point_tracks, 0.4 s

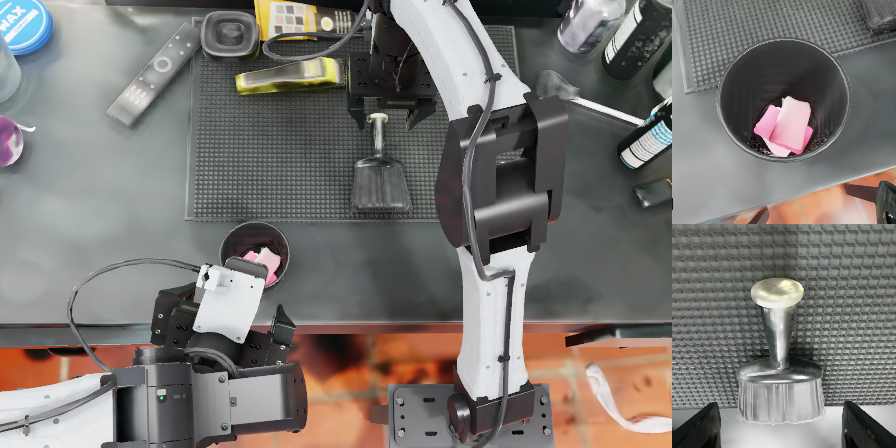R 64 -136 847, -5 49 87, 100 0 5, 60. L -115 90 732, 7 -44 89, 96 26 5, 97. Camera 858, 6 -28 -96
0: (396.4, 53.4, 0.743)
1: (354.2, 119.3, 0.845)
2: (415.1, 119.9, 0.849)
10: (207.3, 372.6, 0.625)
11: (284.3, 316.7, 0.735)
12: (183.3, 290.4, 0.729)

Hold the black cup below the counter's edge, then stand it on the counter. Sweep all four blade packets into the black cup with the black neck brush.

0: (398.4, 47.2, 0.729)
1: (354.0, 111.4, 0.834)
2: (415.7, 112.4, 0.839)
10: (208.3, 373.7, 0.615)
11: (289.8, 314.9, 0.722)
12: (186.3, 289.6, 0.721)
